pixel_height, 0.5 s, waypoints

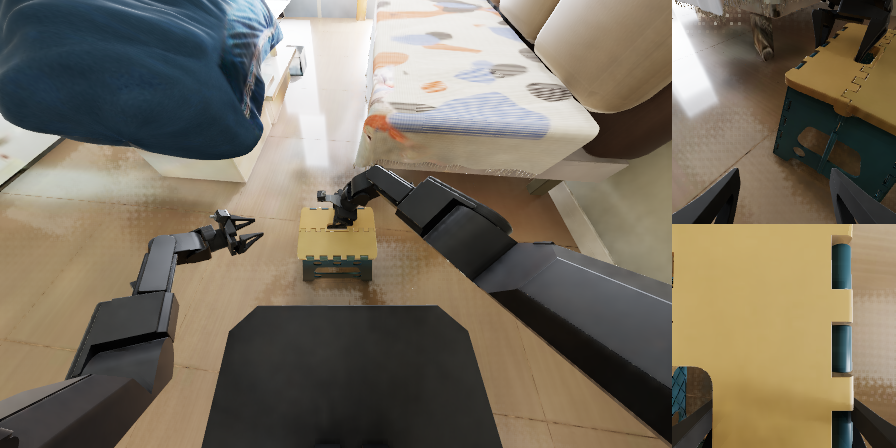R -8 594 378, -45 89 0, 0 0 100, 67. L -259 545 308, 75 37 55, 59 2 -81, 58. Base. Camera 809, -1 86 51, 100 1 0

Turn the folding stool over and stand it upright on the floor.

R336218202501499499460 L256227268501500499502
